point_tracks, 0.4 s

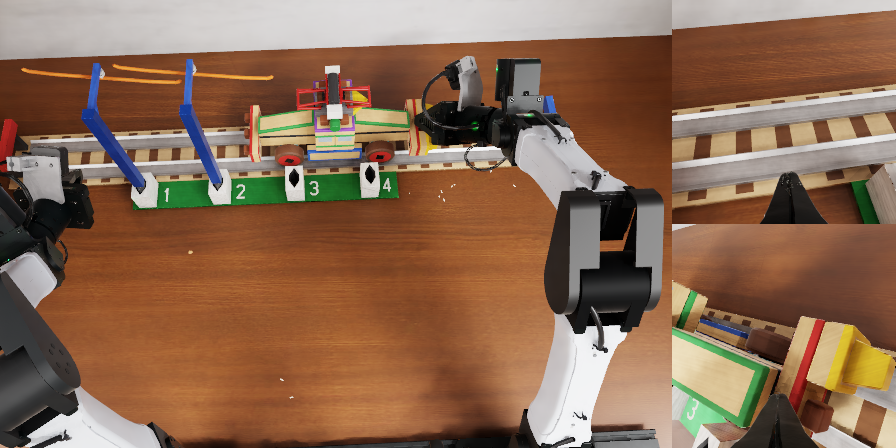R 143 -175 940, -68 -20 71, 73 -14 67, 0. L -418 -76 899, 6 -64 77, 100 6 -2, 0. Camera 899, 0 -37 -93
0: (482.7, 125.5, 0.855)
1: (417.3, 120.6, 0.933)
2: (424.8, 120.4, 0.947)
10: (42.8, 224.8, 0.807)
11: (83.1, 177.3, 0.899)
12: (70.9, 176.6, 0.899)

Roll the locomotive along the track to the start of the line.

0: (448.9, 131.0, 0.865)
1: (386.1, 126.0, 0.942)
2: (393.7, 125.9, 0.955)
